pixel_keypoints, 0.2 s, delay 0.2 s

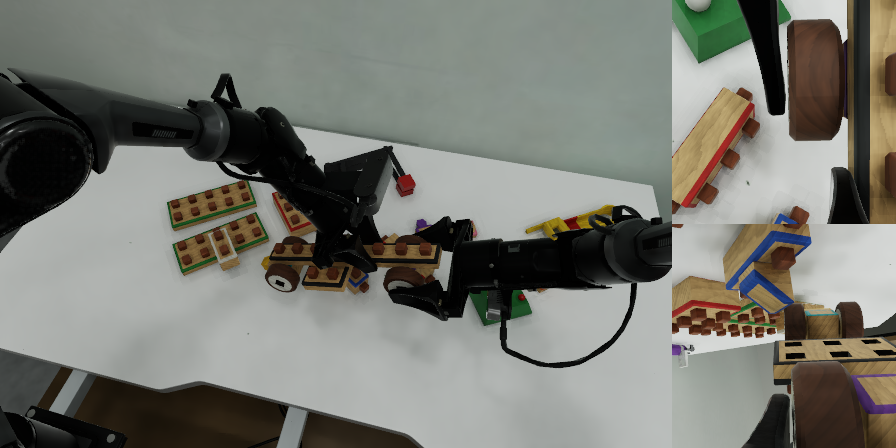R 97 61 564, -84 12 52, -30 71 -64, 86. L 48 41 570, 61 65 45, -30 71 -63, 31. Camera 643, 0 -57 -82

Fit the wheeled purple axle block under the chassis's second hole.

R702558461608521471596619463 L460447490513546515517528481
